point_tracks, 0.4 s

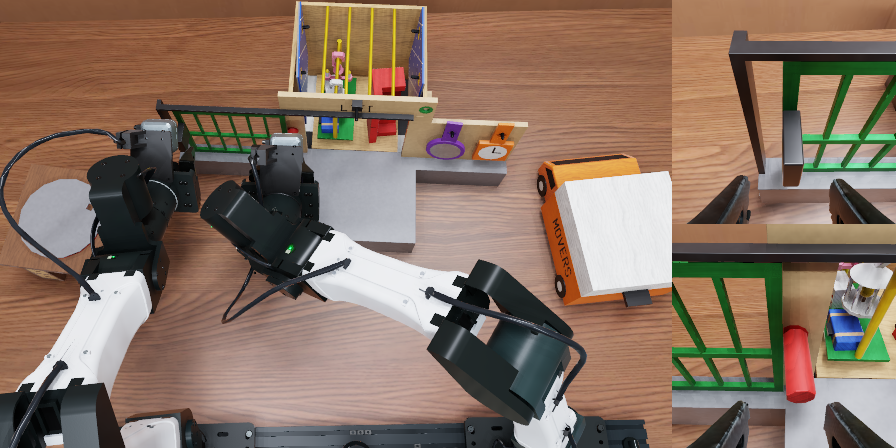R -71 -87 830, 3 -69 72, 100 3 -2, 39. L -232 -101 826, 6 -67 74, 100 6 -3, 37. Camera 893, 0 -33 -94
0: (278.1, 221.0, 0.743)
1: (266.6, 163.9, 0.830)
2: (307.0, 164.9, 0.829)
10: (150.9, 208.5, 0.738)
11: (195.3, 155.5, 0.825)
12: (156.6, 153.5, 0.827)

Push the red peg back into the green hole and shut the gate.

0: (277.5, 220.9, 0.740)
1: (266.5, 162.4, 0.826)
2: (307.8, 163.7, 0.825)
10: (151.5, 205.2, 0.739)
11: (193.5, 151.7, 0.826)
12: (155.5, 150.4, 0.827)
